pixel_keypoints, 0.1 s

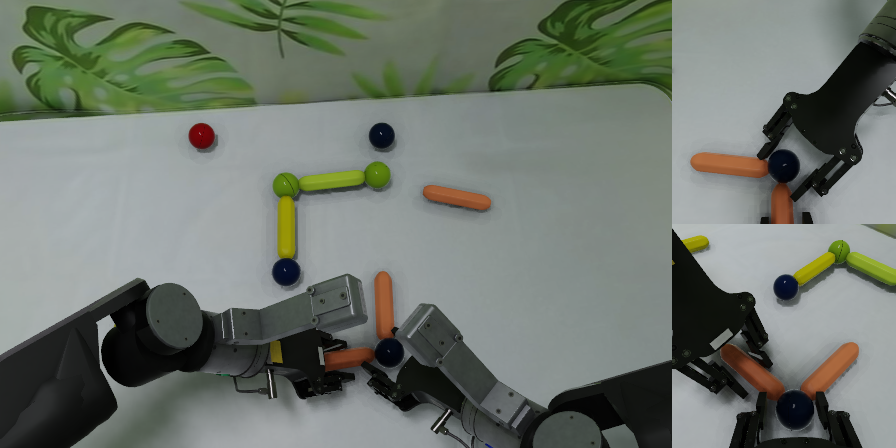R 60 150 821, -59 -21 78, 67 -68 31, 46. L 3 158 821, 63 24 74, 16 89 -42, 32. Camera 830, 0 -42 -91

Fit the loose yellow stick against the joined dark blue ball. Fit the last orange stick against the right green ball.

R631748474535715478571655477 L428680479507733480499661483
